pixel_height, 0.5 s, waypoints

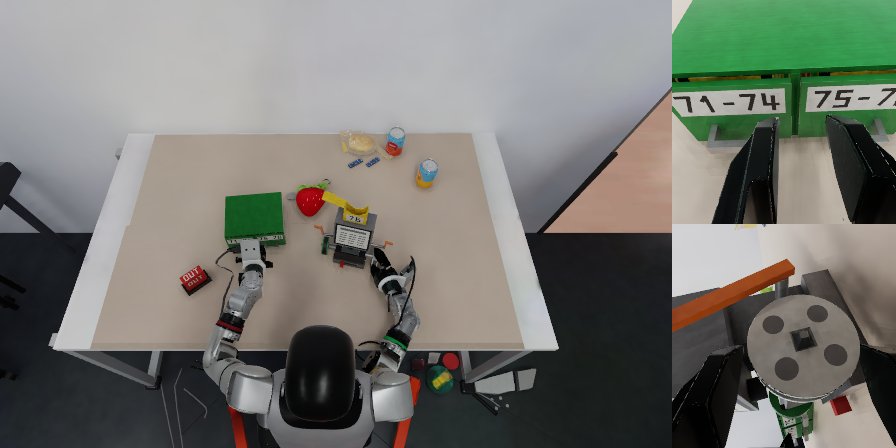R 135 1054 507, -34 23 91, -6 96 -27, 65. L -212 1040 536, -11 39 91, 99 1 11, 26. Camera 1107, 2 86 51, 100 -2 0

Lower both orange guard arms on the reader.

R378263058500501500499 L268243088495512502495
